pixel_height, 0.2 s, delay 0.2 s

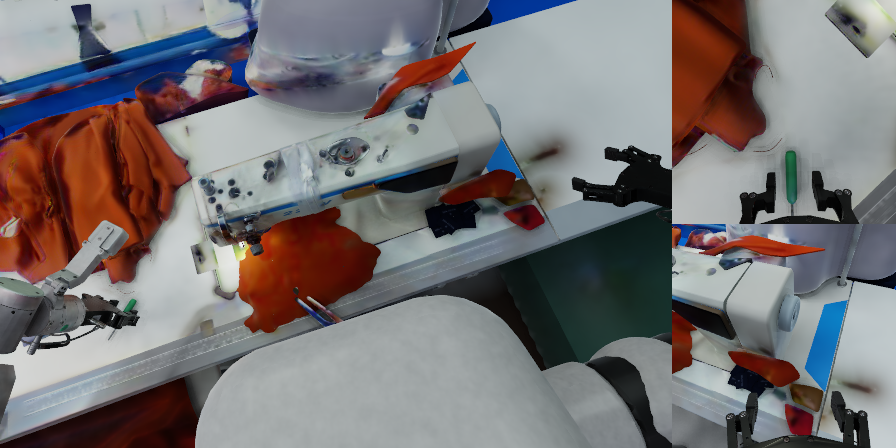R 375 597 305, -53 60 60, 76 3 65, 70. L -404 823 141, 10 98 20, 90 0 -43, 36. Camera 857, -1 94 35, 100 1 0

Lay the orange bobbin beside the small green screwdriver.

L121286117516510489501
